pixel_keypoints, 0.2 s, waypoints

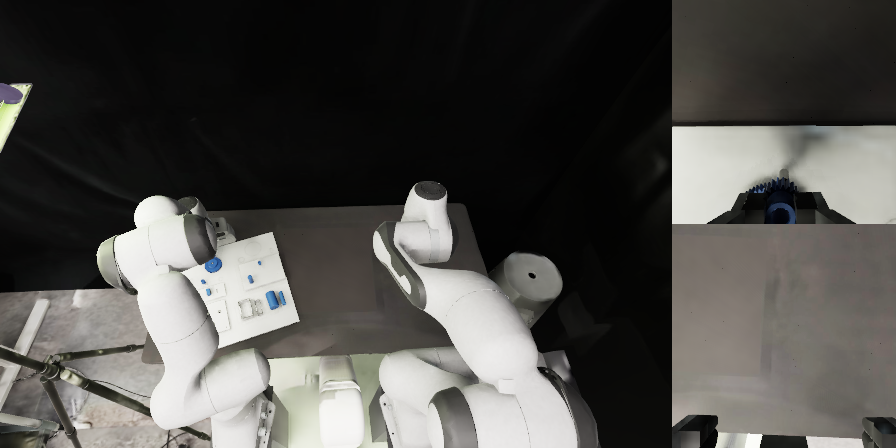R 208 83 1036, 0 56 83, 100 -6 4, 78. L -457 97 1332, -1 56 83, 94 -27 20, 14. Camera 1208, 1 -57 -82

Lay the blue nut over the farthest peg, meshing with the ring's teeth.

L367511503380537502373539503
